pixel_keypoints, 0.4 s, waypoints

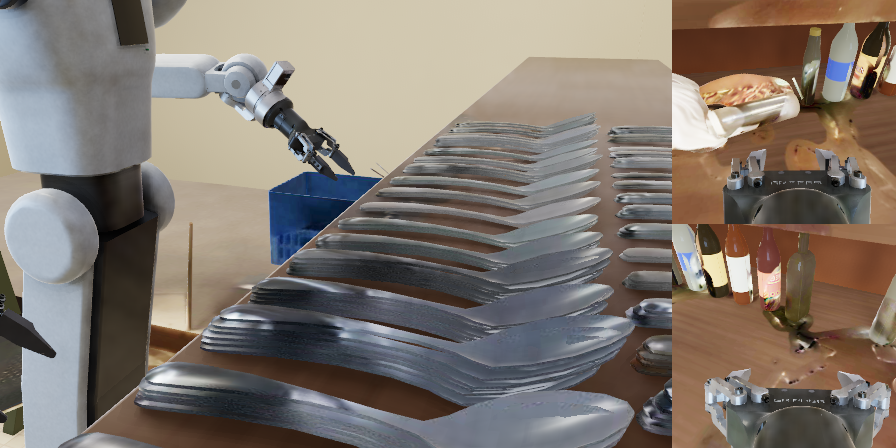R -259 137 575, 81 56 20, 3 29 -96, 102. L 13 -97 1279, 69 67 -27, -54 23 -81, 61. Camera 494, 0 -95 -31

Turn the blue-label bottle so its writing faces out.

L500384404542443393562431392
